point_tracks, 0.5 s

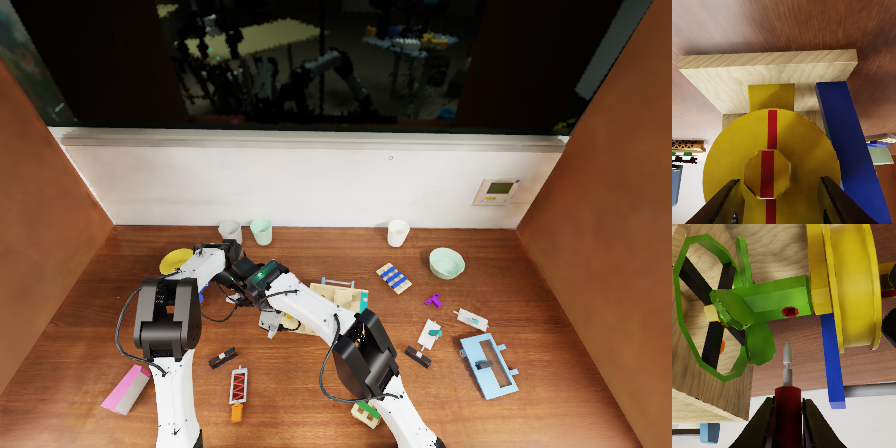R -121 196 838, 19 21 96, -92 -29 25, 11. L -182 223 890, 73 53 44, 13 -73 67, 35. Camera 886, 3 -69 -73
0: (275.6, 295.1, 0.723)
1: (297.2, 296.5, 0.834)
2: (287.4, 292.5, 0.841)
10: (238.7, 281.6, 0.837)
11: (276.6, 291.3, 0.908)
12: (271.6, 308.2, 0.871)

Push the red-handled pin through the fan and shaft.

0: (275.7, 295.0, 0.723)
1: (295.6, 295.7, 0.835)
2: (289.2, 293.2, 0.840)
10: (238.4, 283.3, 0.837)
11: (275.5, 293.8, 0.910)
12: (270.3, 310.7, 0.872)
